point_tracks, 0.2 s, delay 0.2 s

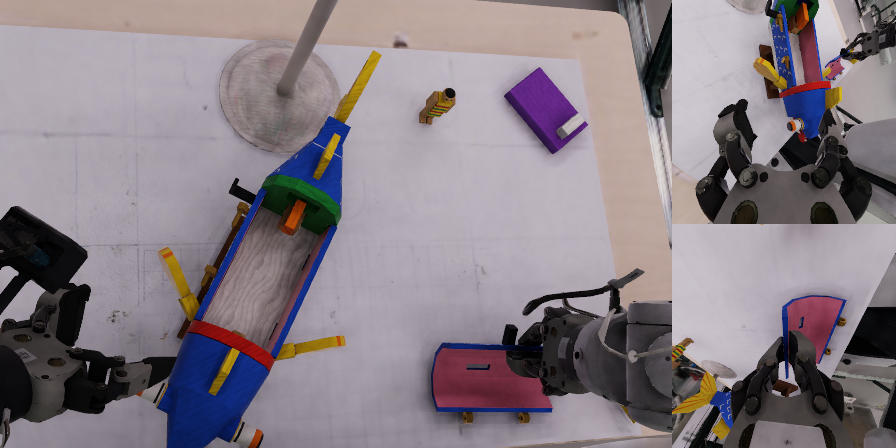R 214 139 886, -26 9 96, -4 99 -11, 6. L -180 97 673, 52 -17 84, 82 38 -43, 89. Camera 852, 27 -27 -92
0: (588.1, 355.3, 0.770)
1: (527.3, 336.5, 0.887)
2: (527.0, 360.1, 0.884)
10: (0.8, 386.2, 0.573)
11: (171.1, 368.3, 0.649)
12: (80.8, 310.8, 0.697)

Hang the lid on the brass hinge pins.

0: (601.3, 352.2, 0.749)
1: (537.0, 336.0, 0.865)
2: (536.8, 354.5, 0.863)
10: (1.1, 386.4, 0.572)
11: (171.7, 368.5, 0.649)
12: (80.6, 310.6, 0.697)
